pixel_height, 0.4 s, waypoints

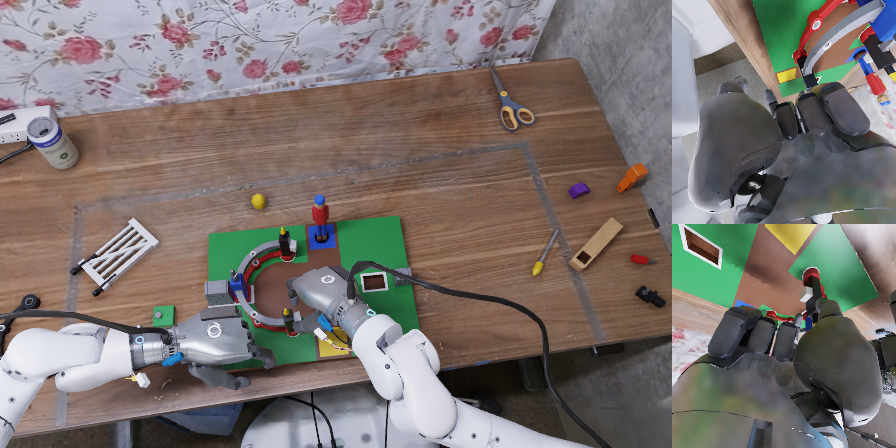R -70 922 290, -22 98 -3, 13 0 -99, 29, tips -67 -145 225, -64 -184 227, -24 -140 128, -9 -151 127, 10 -155 115. L -138 926 187, 26 96 -8, 76 -16 63, 32, tips -68 152 208, -67 193 209, -31 151 116, -11 156 108, 6 158 101. Camera 1037, 0 89 45, 100 0 0

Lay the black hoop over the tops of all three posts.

R297313120500500500503t500499500i500500500 L172371114515468523501t500500500i500500500r500500500l500500500
